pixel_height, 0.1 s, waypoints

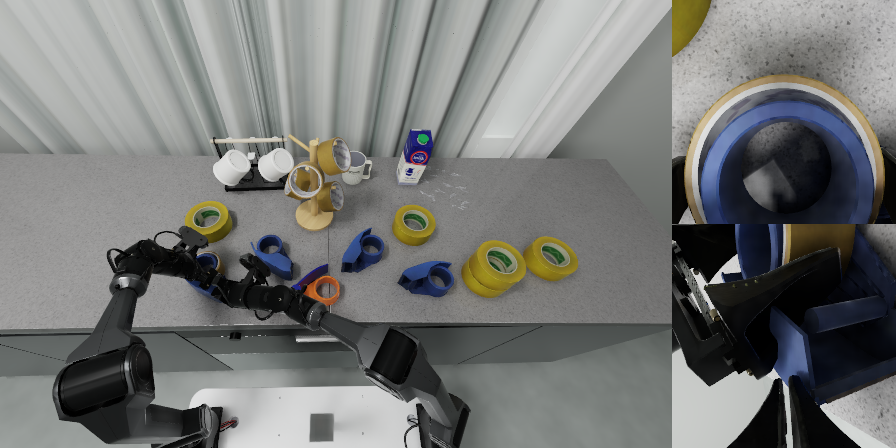R -272 709 278, -86 46 24, 44 89 -12, 0. L -339 747 362, 20 91 36, 86 1 -51, 99. Camera 783, 4 82 58, 100 -4 0

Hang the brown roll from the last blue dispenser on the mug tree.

R218294064498496498500 L205268042500502498498
